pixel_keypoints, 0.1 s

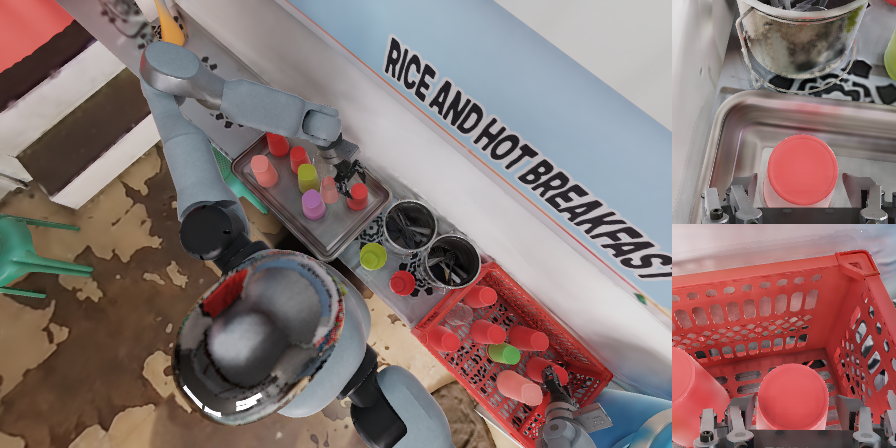R 626 431 962, 49 -11 87, 53 83 -19, 61. L 70 -108 1093, 37 47 80, -61 77 -18, 67. Camera 1142, -1 -22 -98

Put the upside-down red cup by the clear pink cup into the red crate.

R732767459717707464738753462 L504410487509461487526427489
